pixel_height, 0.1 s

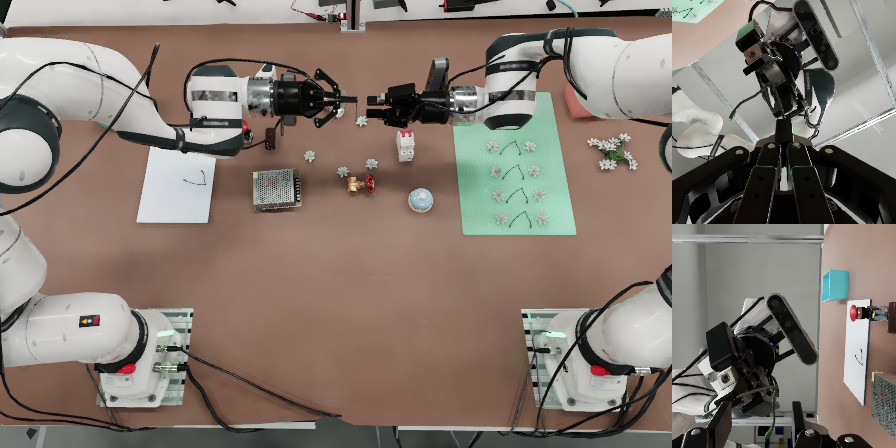R 58 785 553, -100 0 2, 0 100 -1, 46. L 14 753 551, 100 2 -3, 4 -54 84, 3. Camera 1032, -3 94 33, 100 3 0

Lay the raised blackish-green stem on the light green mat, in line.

R371107247500500500501 L355093290498498498497
